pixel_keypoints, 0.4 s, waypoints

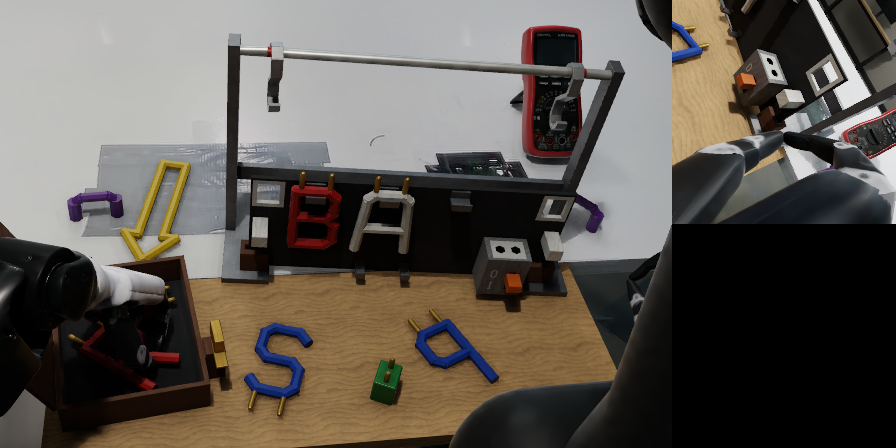R 302 56 850, -69 -27 68, 38 -92 2, 0, tips -6 97 165, -5 127 173, -16 96 119, -34 97 119, -51 98 109. L -185 138 842, 13 84 52, 16 -53 83, 11, tips -13 100 168, -14 139 175, 1 103 122, 22 107 121, 38 110 118. Camera 719, 10 -71 -70

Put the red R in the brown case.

R885641500t500500500i500500500 L294562503328695496322715507t500500500
